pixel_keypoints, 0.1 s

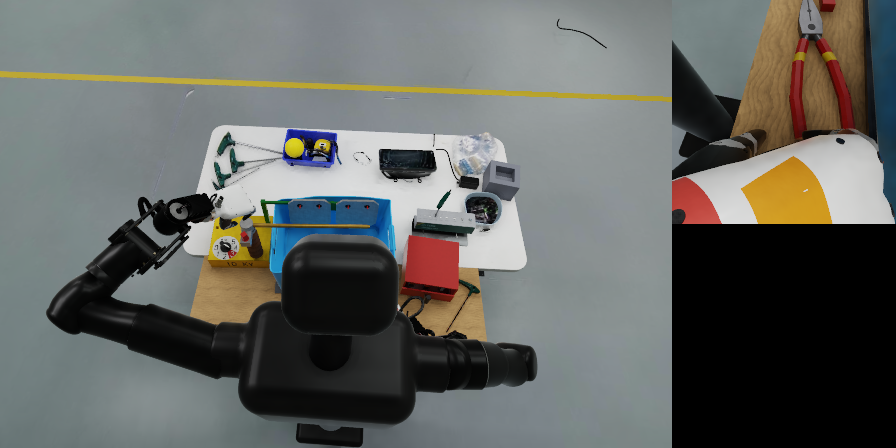R 87 291 1289, -71 39 59, -13 -89 43, 30, tips -41 126 185, -43 177 203, -47 126 145, -65 132 133, -87 137 128. L -257 -7 1098, 1 51 86, 79 -53 31, 16, tips 36 111 196, 39 164 208, 41 119 149, 61 124 139, 84 127 136. Camera 1284, 2 -50 -87

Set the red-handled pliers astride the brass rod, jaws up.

R554623502525651500522623503t500501500i500500500l500500500 L395458500412490501398503499t500501500i500499500
